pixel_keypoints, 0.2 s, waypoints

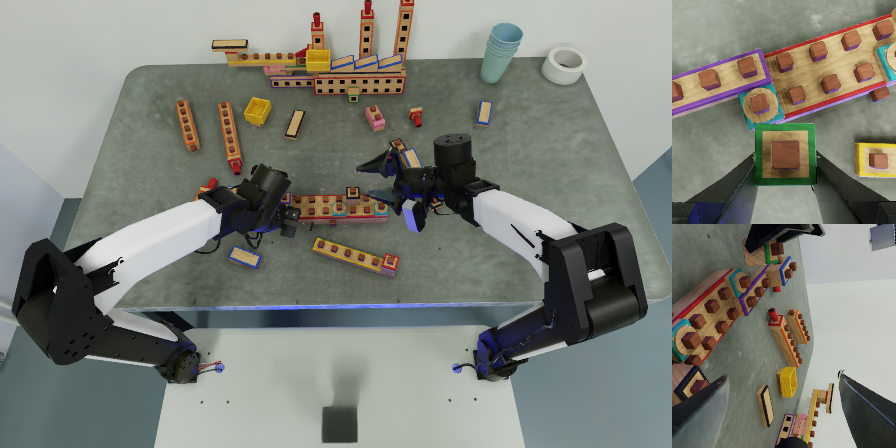R 61 -86 793, -89 -6 45, -31 -63 -71, 66. L -116 -11 840, 16 1 99, 95 26 -15, 31. Camera 823, -1 -48 -88

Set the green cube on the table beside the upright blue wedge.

R589438500535460503524411497 L424514507446514509438511503
